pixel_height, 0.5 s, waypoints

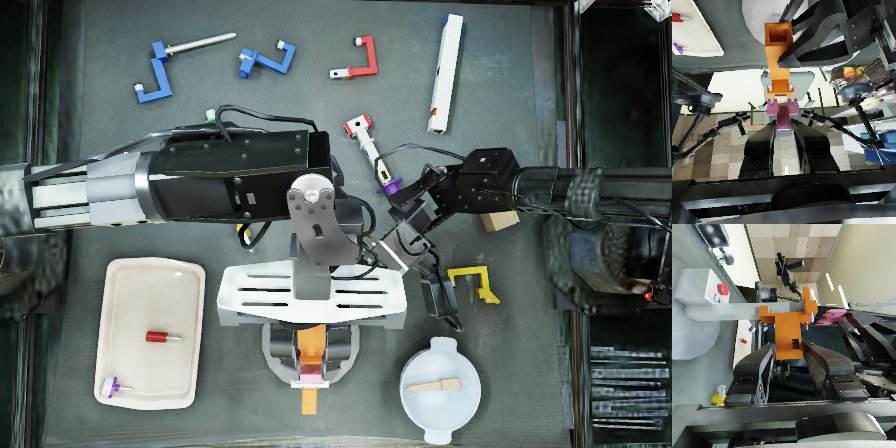R 4 525 -71, -71 -1 -71, 1 -100 0, 36. L -3 425 -112, 0 70 -71, 100 -2 -2, 19. Camera 699, 5 100 7, 100 -5 0

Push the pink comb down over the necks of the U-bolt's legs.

R320322172500496499464 L312370273500500500481
